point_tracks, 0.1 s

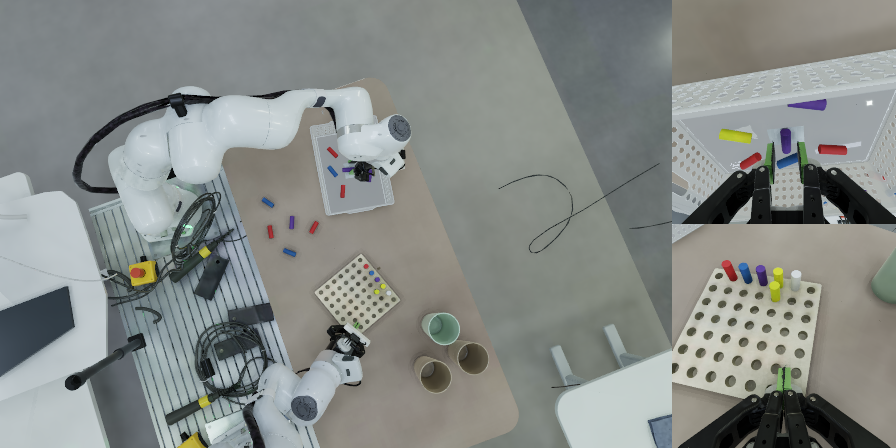R 57 311 1378, 40 -40 83, 79 61 -8, 0. L 56 -180 1436, -29 16 94, 7 99 -14, 30. Camera 1437, 0 -14 -99
0: (339.5, 352.0, 1.279)
1: (352.4, 324.8, 1.379)
2: (357.6, 329.0, 1.377)
10: (367.1, 155.5, 1.323)
11: (354.2, 174.5, 1.432)
12: (353.1, 159.2, 1.439)

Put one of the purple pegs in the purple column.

0: (339.2, 352.1, 1.281)
1: (352.0, 325.1, 1.381)
2: (357.2, 329.3, 1.380)
10: (367.2, 155.7, 1.323)
11: (354.0, 174.4, 1.433)
12: (352.9, 159.3, 1.439)
